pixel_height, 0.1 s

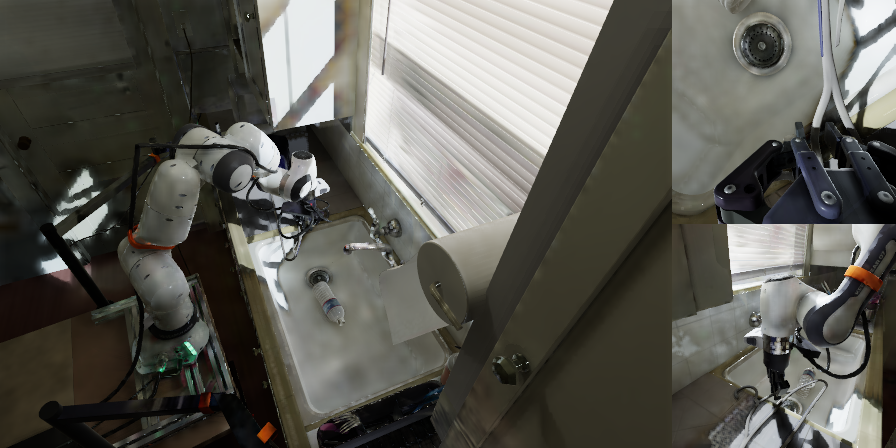R -113 1082 1091, 0 100 0, -96 0 28, 29. Camera 1091, 0 70 72, 100 0 0

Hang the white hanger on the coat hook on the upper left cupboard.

R308227009500500500498
